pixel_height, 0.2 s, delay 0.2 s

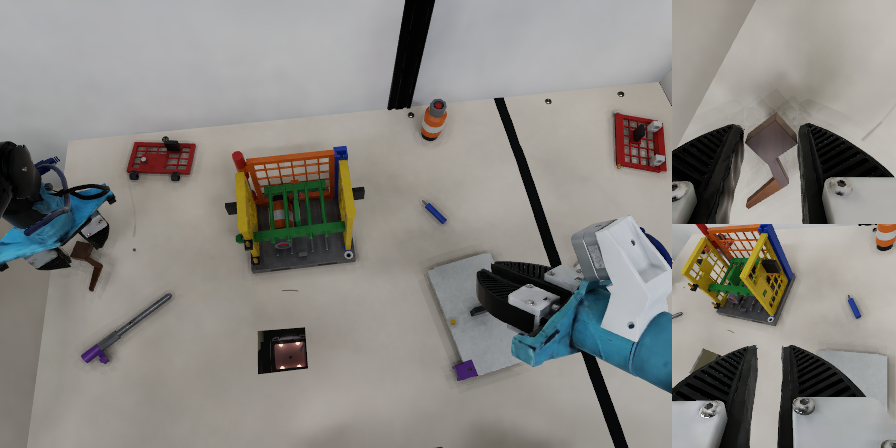R 172 480 155, -57 60 56, 82 33 47, 15. L -382 649 255, -12 99 4, 75 6 66, 33. Camera 686, 0 91 42, 100 0 0

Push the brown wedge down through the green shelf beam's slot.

R495279206500500500502 L115260062504479497467
